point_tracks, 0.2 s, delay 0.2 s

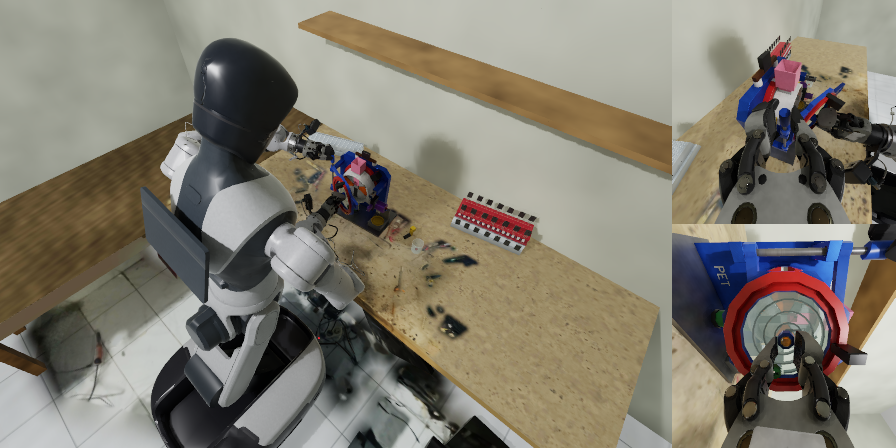R 19 -114 1387, 57 -64 51, -1 -63 -78, 22. L -21 -280 1359, 95 32 -5, -28 74 -62, 14. Camera 1164, 0 -63 -77
0: (323.6, 214.7, 1.326)
1: (340.5, 200.2, 1.403)
2: (340.6, 193.3, 1.370)
10: (303.4, 147.0, 1.364)
11: (329.7, 158.5, 1.348)
12: (332.1, 153.4, 1.369)

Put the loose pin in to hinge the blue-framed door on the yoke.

0: (323.5, 214.7, 1.326)
1: (340.5, 198.4, 1.395)
2: (340.5, 195.1, 1.379)
10: (303.3, 149.2, 1.372)
11: (330.0, 159.7, 1.362)
12: (331.4, 156.8, 1.374)
